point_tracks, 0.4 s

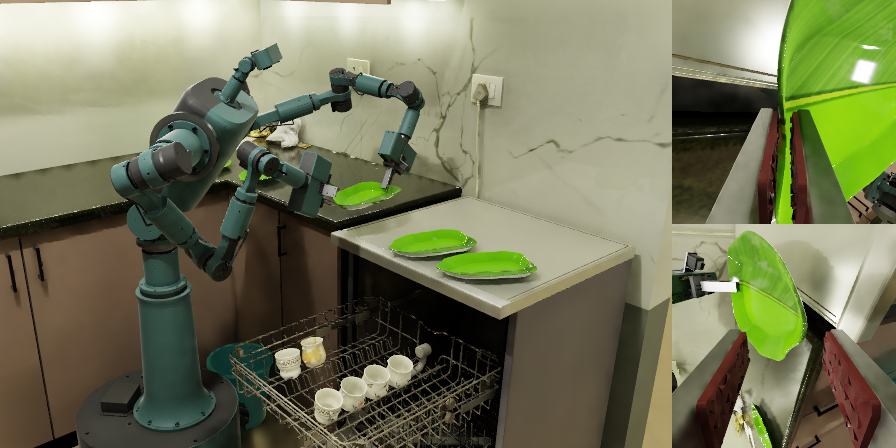R -10 -75 1780, 52 21 83, -27 96 -7, 32. L 148 -115 2007, -35 92 -18, -47 -33 -82, 4. Camera 671, 0 -94 -34
0: (307.2, 183.6, 1.680)
1: (335.0, 186.0, 1.782)
2: (329.6, 205.0, 1.778)
10: (399.2, 149.2, 2.028)
11: (384.2, 183.9, 1.997)
12: (387.5, 187.1, 2.017)

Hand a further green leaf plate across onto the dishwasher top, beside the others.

0: (308.3, 185.7, 1.686)
1: (335.9, 188.1, 1.788)
2: (330.4, 207.2, 1.784)
10: (399.6, 148.9, 2.032)
11: (385.0, 183.9, 2.002)
12: (387.7, 186.4, 2.019)
